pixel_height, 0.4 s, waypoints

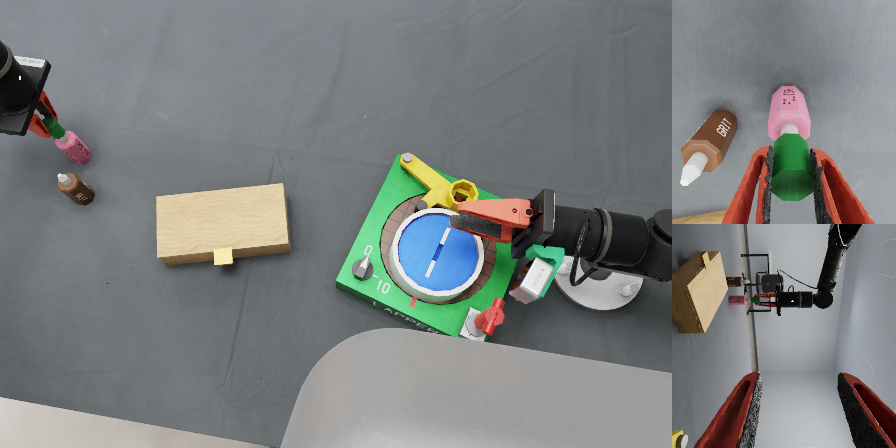R 152 585 208, -99 0 15, 0 -100 0, 43. L -411 686 378, 0 100 0, 16 0 99, 19. Camera 787, 0 95 32, 100 0 0

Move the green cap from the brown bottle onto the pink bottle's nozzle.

R467213202500500500501 L051127096500500500486
